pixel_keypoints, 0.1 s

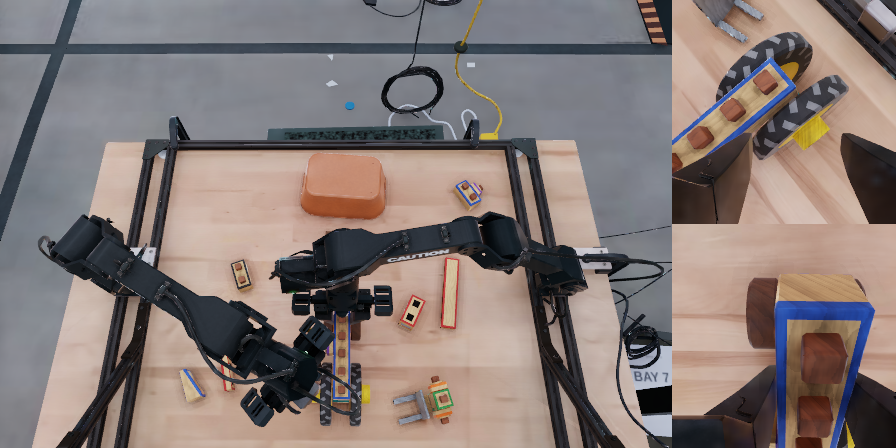R 12 187 907, 1 64 77, 100 1 -1, 31. L -45 270 802, 44 51 73, -63 76 -15, 45. Camera 1021, -1 -41 -91

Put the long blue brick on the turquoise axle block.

R506597501501646500511646501 L436703500461759499487709501
